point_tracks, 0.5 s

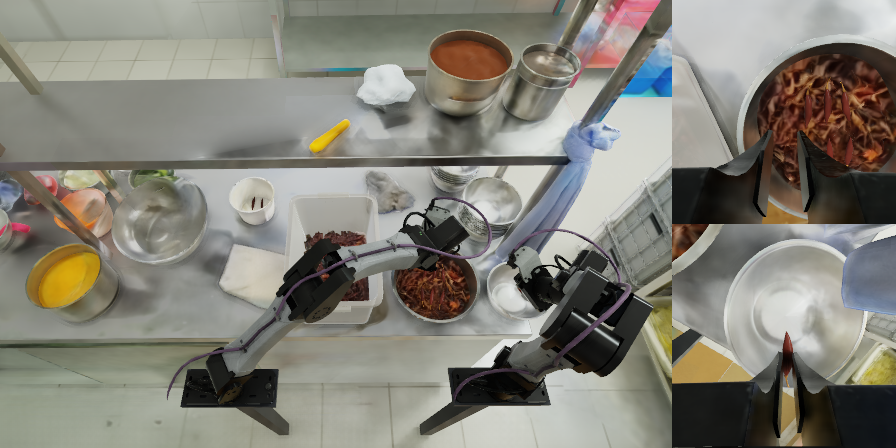R 488 180 1021, -18 1 98, 77 -62 15, 9. L 221 90 1055, 19 -5 98, 94 30 -16, 23. Camera 1087, -2 -54 -84
0: (560.9, 302.4, 0.903)
1: (522.4, 297.7, 1.019)
2: (530.2, 290.4, 1.023)
10: (420.1, 265.0, 0.938)
11: (427.1, 260.5, 1.052)
12: (411.3, 255.5, 1.059)

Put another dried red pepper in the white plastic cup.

0: (560.9, 302.4, 0.903)
1: (522.7, 297.4, 1.019)
2: (529.8, 290.7, 1.023)
10: (425.8, 266.0, 0.957)
11: (434.4, 261.7, 1.069)
12: (418.7, 256.3, 1.078)
